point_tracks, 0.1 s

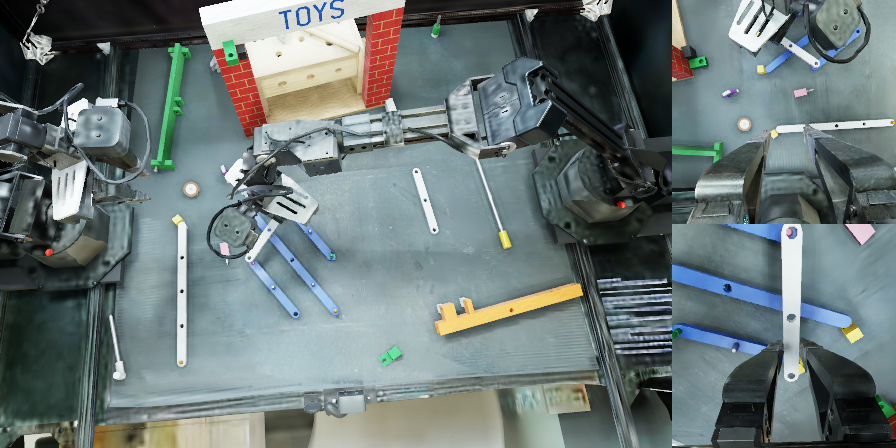R -103 -14 820, -6 43 90, -85 -50 18, 13. L -272 -54 651, 51 24 83, 8 94 -32, 26. Camera 818, -1 -32 -95
0: (273.1, 181.3, 0.712)
1: (285.1, 220.9, 0.817)
2: (269.5, 211.5, 0.823)
10: (54.7, 154.3, 0.552)
11: (140.4, 200.5, 0.644)
12: (142.1, 170.1, 0.659)

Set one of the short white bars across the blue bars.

0: (273.7, 183.1, 0.713)
1: (284.0, 221.6, 0.818)
2: (271.4, 213.9, 0.823)
10: (54.8, 154.2, 0.552)
11: (140.4, 201.0, 0.644)
12: (142.2, 169.6, 0.659)
